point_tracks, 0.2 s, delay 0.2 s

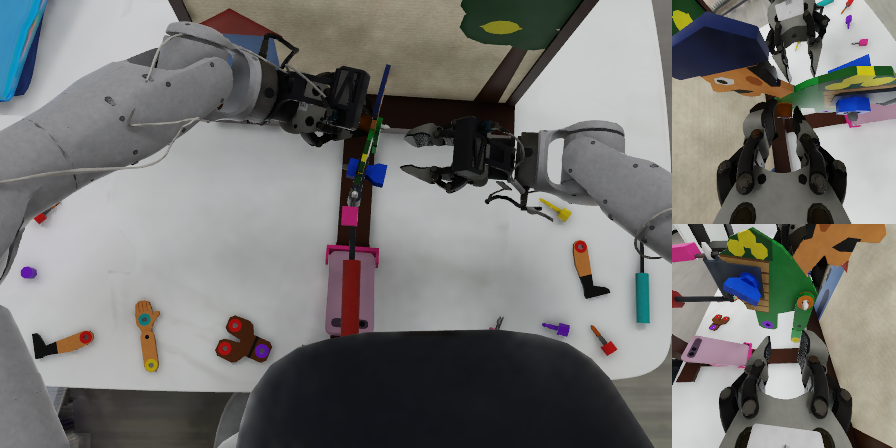R 103 -100 872, -96 -8 26, 12 -98 13, 38. L 33 -141 845, 82 13 56, -22 97 11, 19. Camera 1072, 0 -17 -99
0: (495.6, 158.4, 0.841)
1: (406.4, 173.8, 0.868)
2: (410.6, 133.9, 0.876)
10: (284.5, 100.8, 0.779)
11: (356.8, 135.6, 0.848)
12: (363.3, 107.3, 0.843)

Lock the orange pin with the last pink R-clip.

0: (510.1, 173.1, 0.849)
1: (425.6, 200.2, 0.890)
2: (423.8, 159.5, 0.893)
10: (284.2, 100.7, 0.779)
11: (358.1, 128.6, 0.847)
12: (361.4, 114.3, 0.844)
